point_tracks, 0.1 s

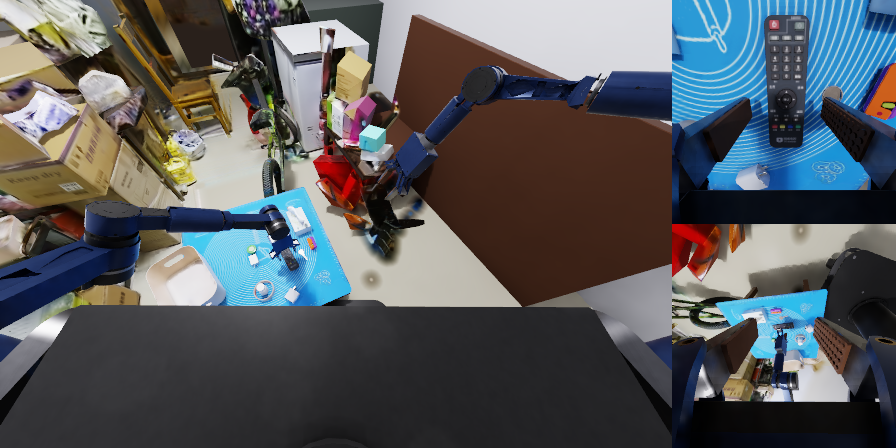R 154 -109 674, -40 51 76, 25 86 -44, 58. L -222 140 976, -1 54 84, 84 -45 30, 69. Base. Camera 947, 1 -54 -84
0: (410.4, 161.4, 0.582)
1: (380.8, 179.7, 0.691)
2: (389.4, 199.3, 0.656)
10: (282.0, 242.5, 0.875)
11: (296.1, 250.0, 0.990)
12: (278.2, 259.6, 0.963)
base: (0.000, 0.000, 0.000)

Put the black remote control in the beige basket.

0: (410.4, 161.3, 0.582)
1: (380.8, 179.5, 0.691)
2: (389.6, 199.3, 0.656)
10: (282.3, 243.4, 0.885)
11: (296.4, 250.7, 0.999)
12: (278.5, 260.4, 0.972)
